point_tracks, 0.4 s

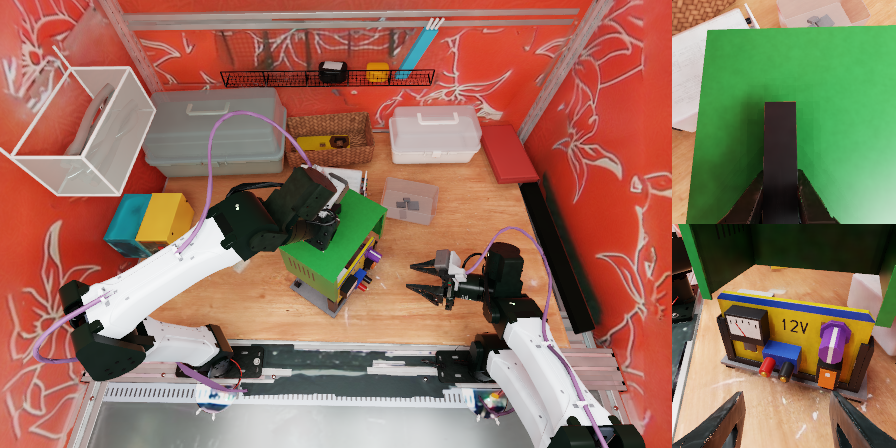R 173 118 747, -93 -12 34, 28 -83 49, 45. L -18 -9 681, 38 -8 92, 82 48 -29, 14. Camera 845, -2 -51 -86
0: (470.9, 286.6, 0.706)
1: (410.9, 290.3, 0.731)
2: (415.8, 264.0, 0.763)
10: (298.8, 224.2, 0.570)
11: (333.8, 223.7, 0.676)
12: (320.2, 215.7, 0.686)

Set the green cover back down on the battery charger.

0: (470.9, 286.6, 0.706)
1: (410.9, 290.5, 0.731)
2: (415.8, 263.8, 0.763)
10: (300.0, 229.8, 0.589)
11: (331.1, 226.1, 0.696)
12: (323.2, 221.6, 0.702)
